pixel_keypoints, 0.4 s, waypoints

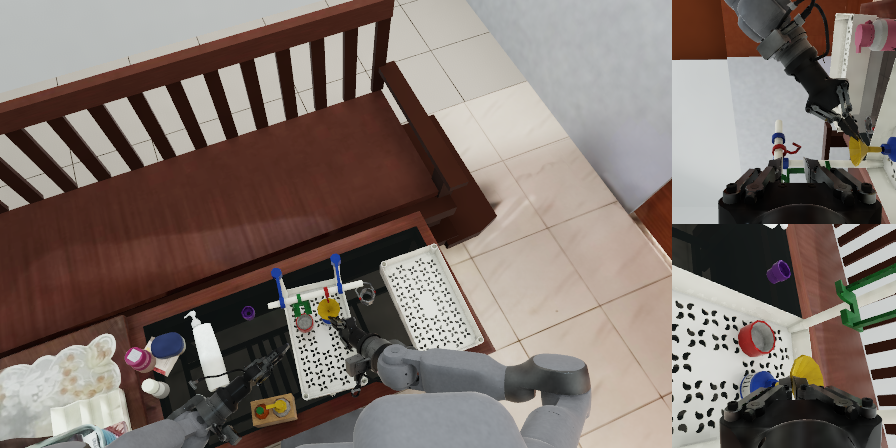R -17 268 1372, -55 -24 80, -12 -92 -37, 2. L -127 310 1206, 74 -60 29, 1 44 90, 23. Camera 1461, -1 -44 -90

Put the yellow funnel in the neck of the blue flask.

R518668506495644505495638507 L412734500451687503449682497
